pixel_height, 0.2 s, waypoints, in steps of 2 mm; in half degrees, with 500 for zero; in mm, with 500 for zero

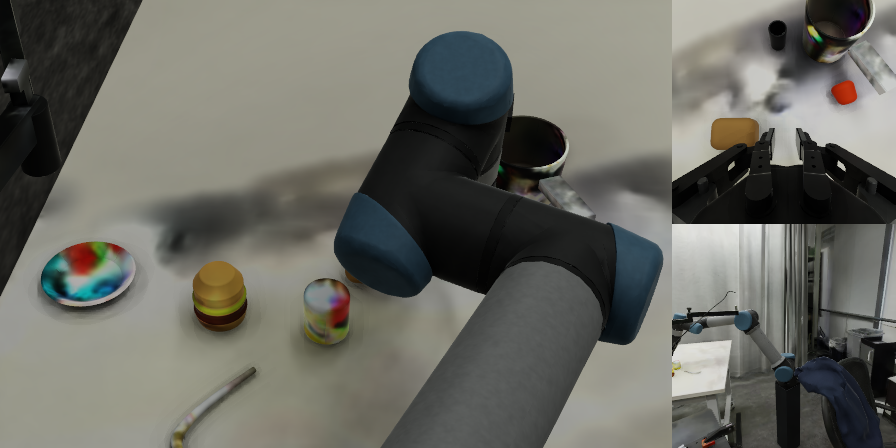R 112 687 734, 6 93 37, 99 0 -16, 26. Camera 1561, 0 67 74, 100 0 0

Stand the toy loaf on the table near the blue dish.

R436234443500499500541
